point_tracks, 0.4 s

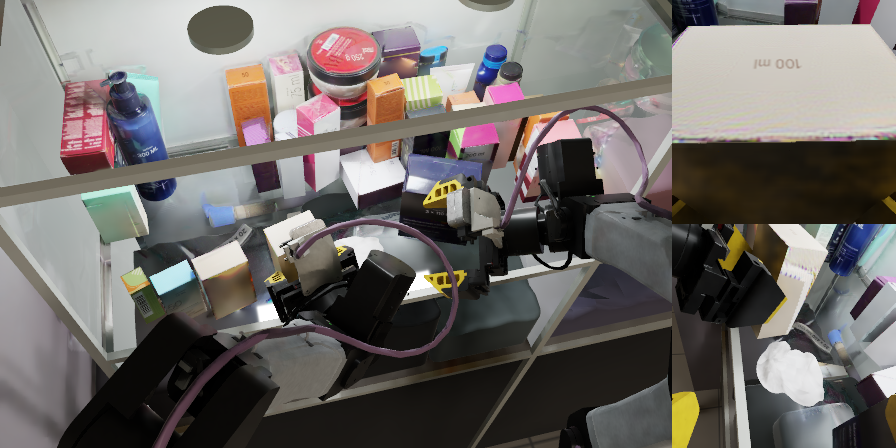R 125 21 814, -91 10 41, 3 -95 30, 94. L -41 59 846, -36 -41 84, 90 -40 19, 63. Camera 820, 0 -56 -83
0: (530.0, 230.9, 0.765)
1: (434.3, 283.5, 0.796)
2: (432.6, 198.5, 0.831)
10: (338.1, 316.4, 0.746)
11: (333.6, 255.6, 0.854)
12: (277.0, 281.2, 0.838)

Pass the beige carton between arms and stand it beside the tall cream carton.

0: (529.9, 230.7, 0.765)
1: (434.2, 283.5, 0.796)
2: (432.5, 198.2, 0.831)
10: (323.7, 326.0, 0.759)
11: (307.8, 264.5, 0.863)
12: (259.7, 288.3, 0.842)
